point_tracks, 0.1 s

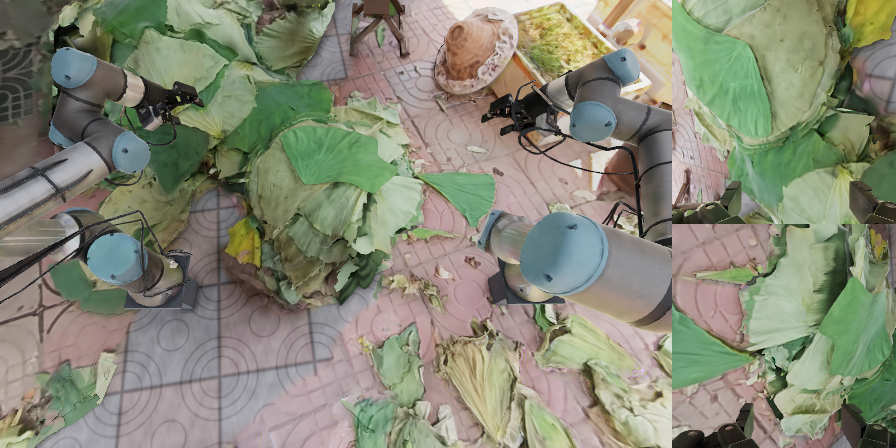R 437 -274 974, -47 13 87, -85 -34 -40, 74. L -399 -306 963, 38 -1 92, -84 41 35, 87. Camera 1196, -1 -42 -91
0: (534.4, 107.1, 0.869)
1: (503.9, 133.0, 0.992)
2: (481.4, 117.7, 0.955)
10: (153.4, 98.6, 0.852)
11: (177.8, 122.7, 0.982)
12: (204.9, 102.4, 0.944)

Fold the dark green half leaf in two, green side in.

0: (495.8, 130.3, 0.952)
1: (463.8, 153.8, 1.063)
2: (448.0, 135.6, 1.019)
10: (190.3, 116.3, 0.923)
11: (216.5, 138.6, 1.048)
12: (236.7, 113.2, 1.001)
